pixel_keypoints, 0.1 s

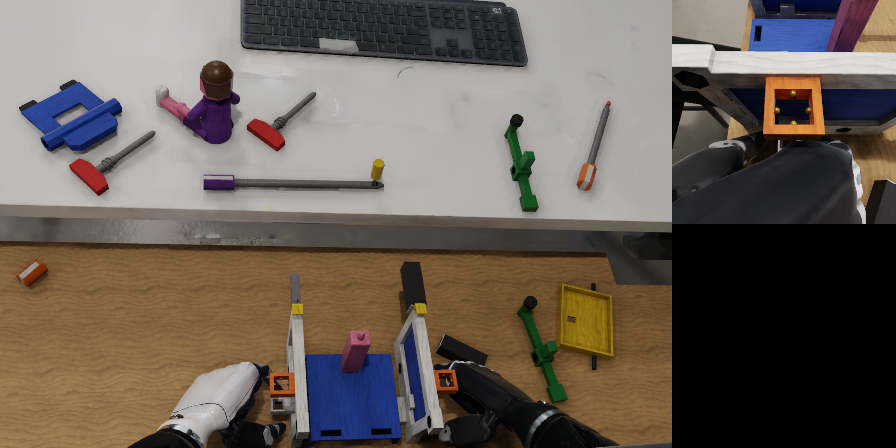R 100 221 876, -81 38 45, -8 -83 56, 29, tips -22 90 167, -23 140 175, -27 102 120, -46 104 116, -64 103 111. L -63 216 853, 61 41 68, -8 -82 56, 30, tips -6 90 165, -5 140 175, 7 99 121, 26 105 118, 44 109 116. Camera 713, 14 -57 -81

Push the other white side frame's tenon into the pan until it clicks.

R671733499582811497576743501t500501500i500499500 L377741501452745502455813498t500501500i500499500
